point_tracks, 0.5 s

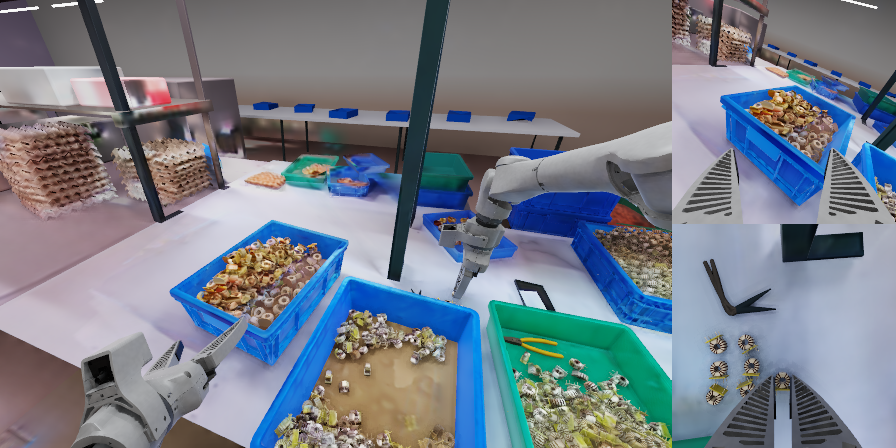R 357 198 794, -6 85 53, 40 -46 79, 19. L -232 207 503, 0 -13 99, 94 -34 -5, 119. Base. Camera 594, 0 -87 -50
0: (471.0, 259.6, 0.731)
1: (457.7, 296.1, 0.779)
2: (458.3, 287.2, 0.810)
10: (171.8, 381.1, 0.384)
11: (245.3, 323.1, 0.499)
12: (176.8, 347.4, 0.506)
base: (0.000, 0.000, 0.000)

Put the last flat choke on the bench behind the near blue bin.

0: (470.2, 260.4, 0.734)
1: (456.9, 298.4, 0.776)
2: (457.5, 286.2, 0.819)
10: (171.7, 381.2, 0.384)
11: (245.3, 323.2, 0.499)
12: (176.8, 347.4, 0.506)
